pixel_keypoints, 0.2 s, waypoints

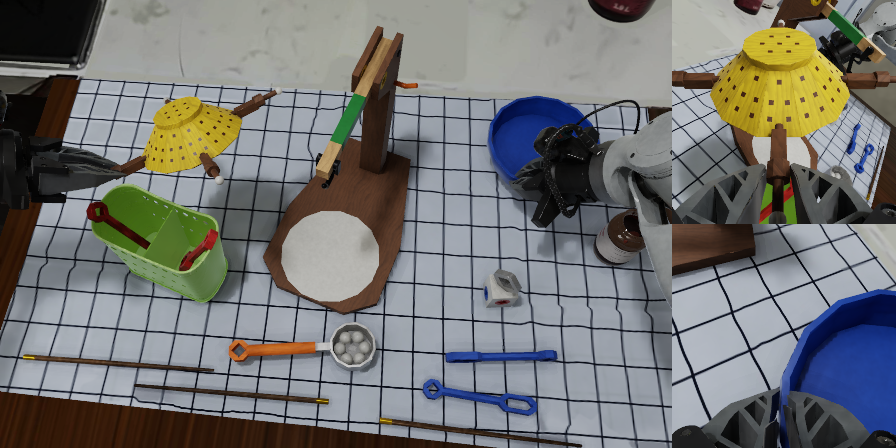R 258 -57 851, -42 -1 91, 56 -80 24, 5. L -242 -54 657, 86 2 51, 43 50 -75, 13. Camera 806, 0 -42 -91

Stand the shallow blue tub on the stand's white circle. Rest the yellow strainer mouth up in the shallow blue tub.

R755428466681445470688427469 L148419465280438470278427457
